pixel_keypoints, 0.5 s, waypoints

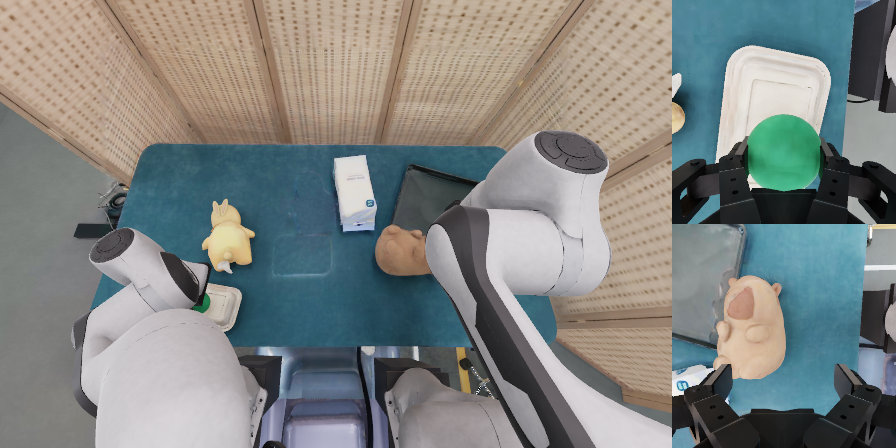R 236 54 581, -1 40 92, -4 92 -40, 85. L -367 207 720, -1 53 85, 0 85 -53, 49. Camera 857, 1 -37 -93

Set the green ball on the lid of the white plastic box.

L337594504357627516360610487
